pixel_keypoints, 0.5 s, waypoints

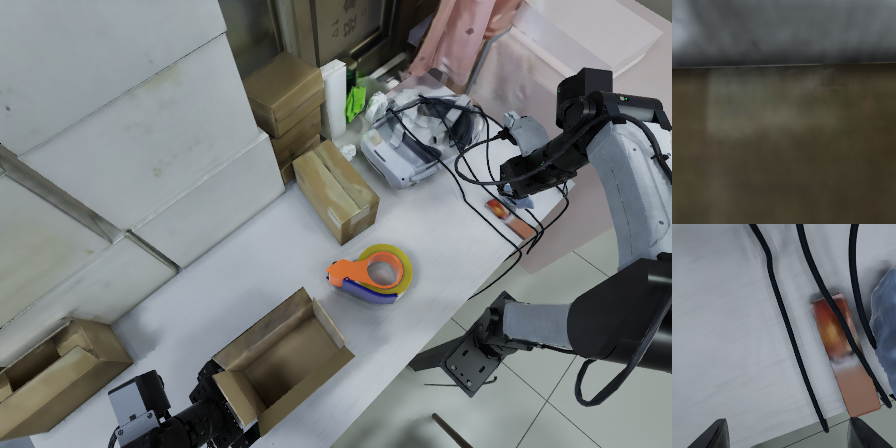R 330 -72 676, -7 22 97, 93 -33 14, 45. L -142 285 633, 56 -12 82, -62 -72 33, 95. Camera 750, 0 -41 -91

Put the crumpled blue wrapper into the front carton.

R755377554695423546720409545 L358805500403708500435788502
